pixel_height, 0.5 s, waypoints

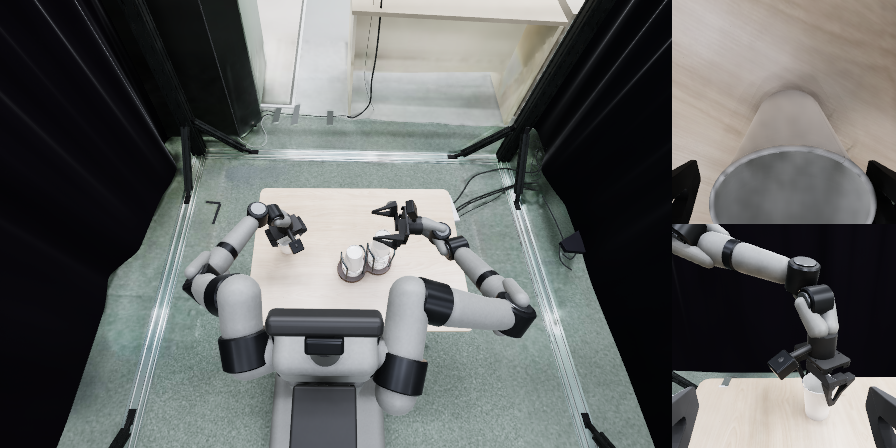R 135 947 550, -100 0 0, 0 0 100, 89. L -157 1181 624, 1 100 0, -87 1 -49, 89. Camera 1262, 1 86 50, 100 -2 0

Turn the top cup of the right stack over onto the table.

R376225315500500500501 L286229150501499501501
